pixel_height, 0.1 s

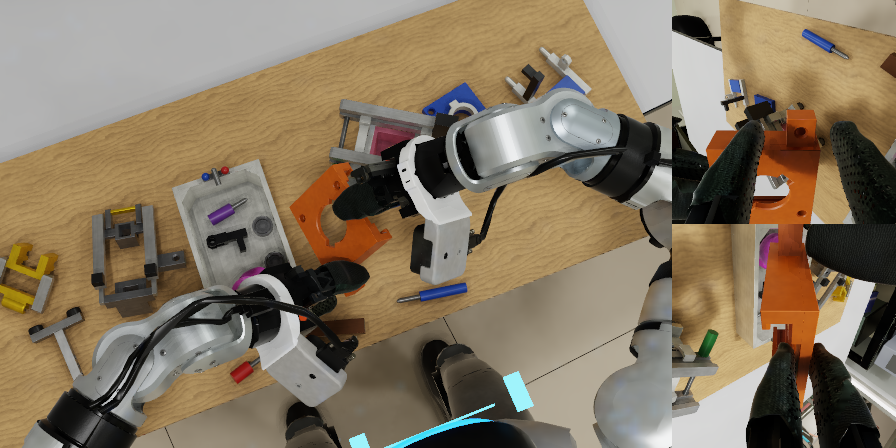R 12 736 216, -68 73 -9, -66 -66 -35, 6. L 3 763 145, 65 67 35, -59 74 -32, 39. Camera 951, 0 97 26, 100 0 0

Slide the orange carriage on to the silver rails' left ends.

R348201218503504504494 L324293202498501495501
